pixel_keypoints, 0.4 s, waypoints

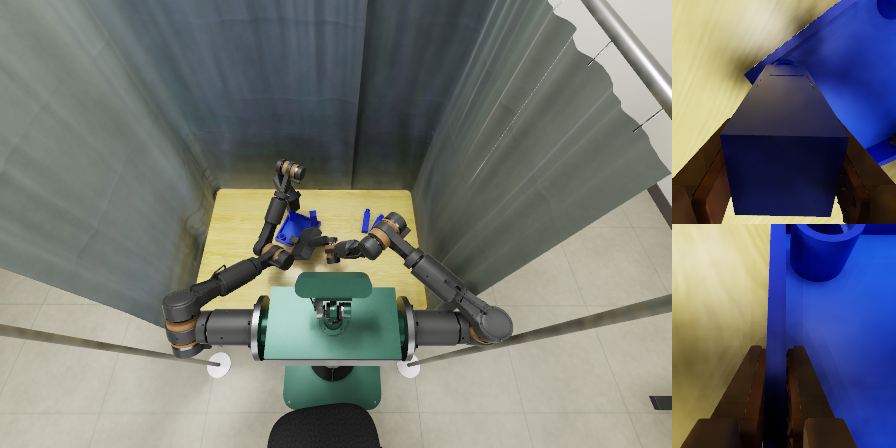R -191 97 1321, -62 13 77, 38 -82 44, 6. L -205 -78 1306, -3 47 88, 55 75 -38, 29. Camera 1233, 1 -48 -88

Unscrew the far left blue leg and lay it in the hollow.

R472530499456535501458532497 L451450499458476503451471494
